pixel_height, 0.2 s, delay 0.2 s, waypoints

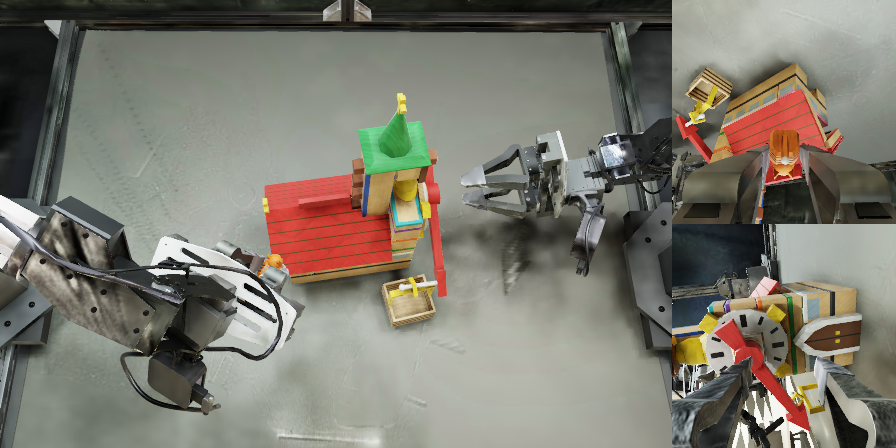R 168 736 352, -97 20 -13, 21 98 -6, 44. L -71 662 221, 29 86 42, -87 5 49, 21. Camera 839, 0 92 38, 100 0 0

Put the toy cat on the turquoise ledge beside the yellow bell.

R471191105505498503499 L299261193500490499479
